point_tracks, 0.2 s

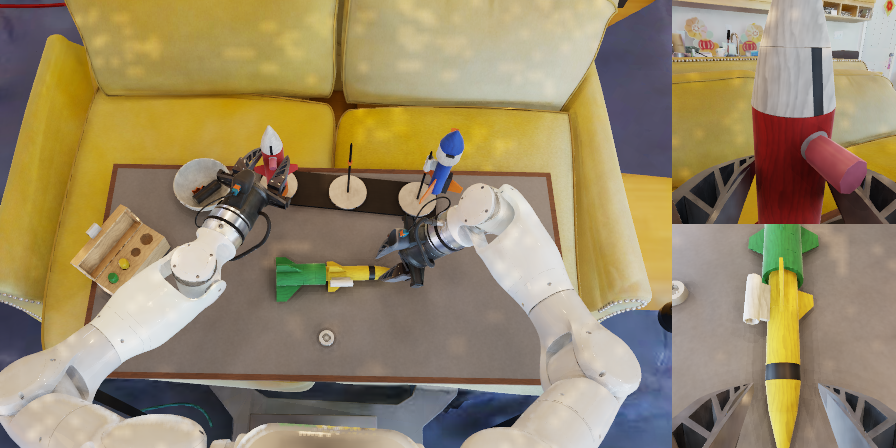R 100 87 1284, -61 38 69, -6 -90 44, 44. L -121 -132 1227, 42 -77 49, 91 39 -16, 42. Camera 1459, 2 -41 -91
0: (426.3, 245.6, 1.200)
1: (386.3, 281.1, 1.270)
2: (383.4, 252.1, 1.298)
10: (244.3, 202.4, 1.168)
11: (288.3, 162.5, 1.222)
12: (260.2, 150.7, 1.231)

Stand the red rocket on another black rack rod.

0: (426.3, 245.7, 1.200)
1: (386.2, 280.9, 1.270)
2: (383.3, 252.3, 1.298)
10: (244.8, 205.0, 1.176)
11: (279.0, 161.4, 1.234)
12: (270.0, 157.6, 1.237)
